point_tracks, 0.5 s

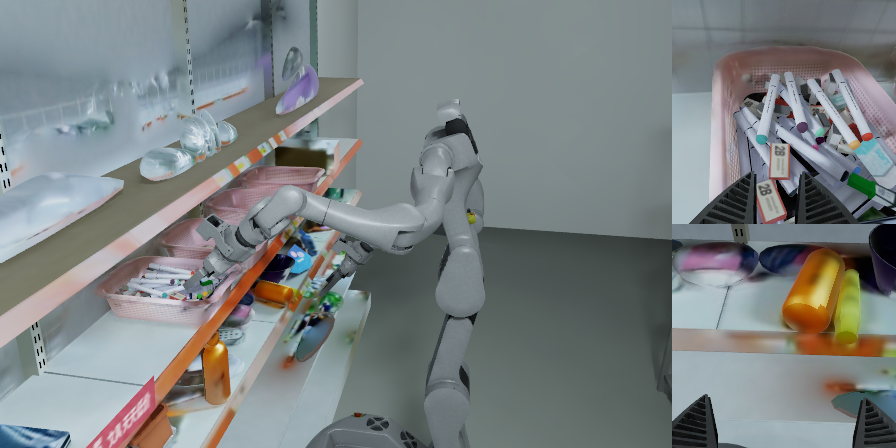R -43 247 2334, -64 67 38, 19 -34 92, 119. L -375 150 1565, -65 50 57, 41 -41 82, 35. Base. Camera 803, 0 -94 -34
0: (344.8, 267.4, 2.289)
1: (321.2, 295.1, 2.270)
2: (328.8, 279.6, 2.398)
10: (217.5, 260.0, 1.496)
11: (199.0, 276.2, 1.587)
12: (186.4, 286.4, 1.542)
base: (0.000, 0.000, 0.000)

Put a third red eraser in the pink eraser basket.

0: (344.8, 267.3, 2.289)
1: (321.2, 295.0, 2.270)
2: (328.8, 279.7, 2.398)
10: (206.1, 263.1, 1.520)
11: (188.7, 278.9, 1.611)
12: (176.0, 289.1, 1.567)
